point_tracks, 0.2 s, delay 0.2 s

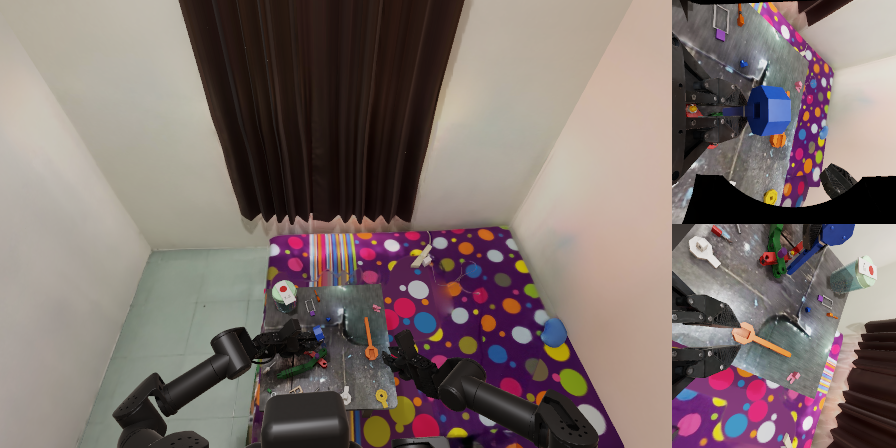R 186 441 1182, -34 7 94, 86 -37 34, 23. L -63 416 1224, 74 15 66, 37 72 -58, 13. Camera 1335, 2 -65 -76
0: (408.7, 363.1, 1.069)
1: (384.8, 355.3, 1.174)
2: (394.9, 349.1, 1.189)
10: (290.4, 343.1, 1.146)
11: (319.8, 344.8, 1.215)
12: (316.7, 336.2, 1.234)

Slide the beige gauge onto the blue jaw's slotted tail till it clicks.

0: (408.7, 363.0, 1.069)
1: (384.7, 355.3, 1.174)
2: (394.9, 349.0, 1.189)
10: (287.0, 345.2, 1.154)
11: (316.3, 345.5, 1.224)
12: (314.2, 340.7, 1.238)
